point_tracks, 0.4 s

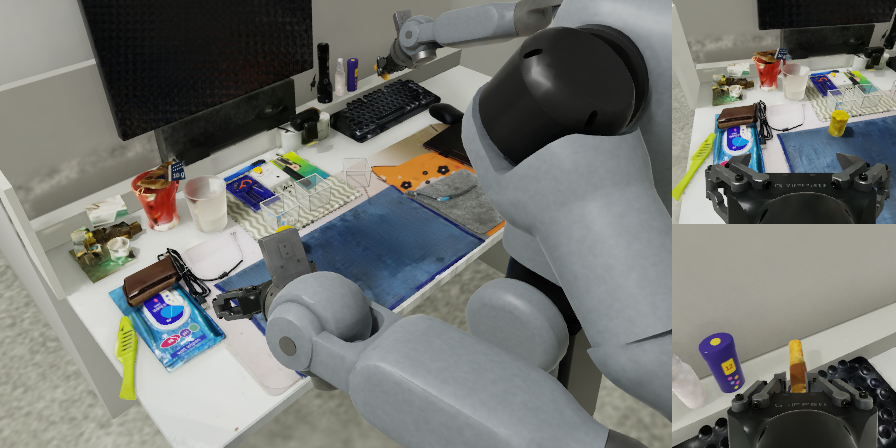R 135 -439 1523, -20 1 98, 96 -20 20, 21. L -118 85 769, -37 -4 93, 88 -32 34, 102. Camera 750, 0 -76 -65
0: (395.4, 60.3, 1.406)
1: (375.7, 74.4, 1.519)
2: (389.0, 72.4, 1.527)
10: (277.2, 294.9, 0.657)
11: (293.5, 267.1, 0.789)
12: (215.8, 296.9, 0.748)

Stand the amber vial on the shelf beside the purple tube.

0: (401.6, 47.2, 1.308)
1: (381.8, 60.9, 1.422)
2: (388.4, 59.4, 1.426)
